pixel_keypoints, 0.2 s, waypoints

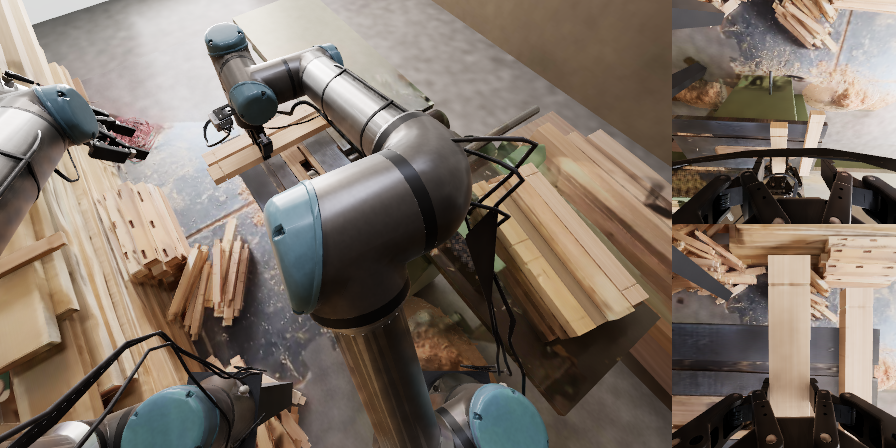R -204 -204 842, 0 44 90, -57 -73 37, 48. L -415 -169 638, 47 6 88, -59 -72 36, 71. Camera 753, 0 -44 -90

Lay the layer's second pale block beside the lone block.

R425365575436413575432403556 L232350500296361498310400502
